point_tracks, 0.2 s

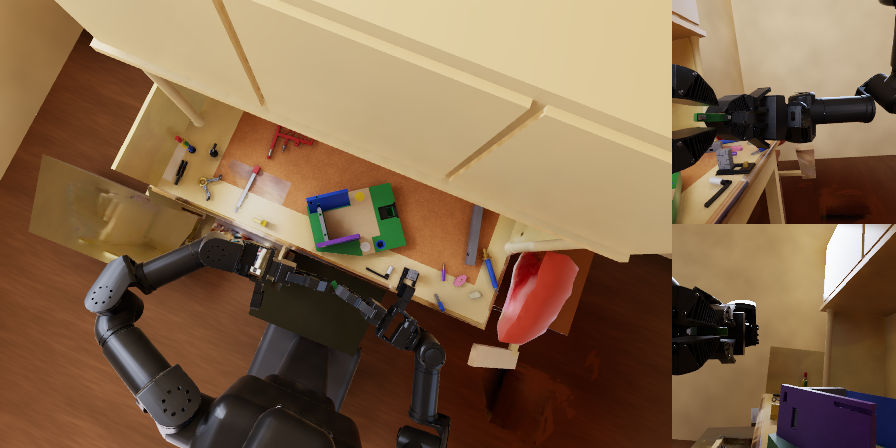R 12 190 954, -82 -56 -13, -12 -5 99, 8. L -31 175 948, 94 33 10, -9 -5 99, 20. Camera 1126, 0 -12 -99
0: (373.7, 311.6, 0.969)
1: (340.8, 291.1, 0.940)
2: (339.5, 288.7, 0.969)
10: (285.1, 271.6, 0.936)
11: (324.6, 283.3, 0.968)
12: (325.4, 286.6, 0.928)

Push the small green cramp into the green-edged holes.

0: (373.7, 311.7, 0.969)
1: (340.6, 290.7, 0.945)
2: (339.7, 289.0, 0.964)
10: (282.8, 270.0, 0.935)
11: (322.5, 281.2, 0.969)
12: (323.3, 284.6, 0.928)
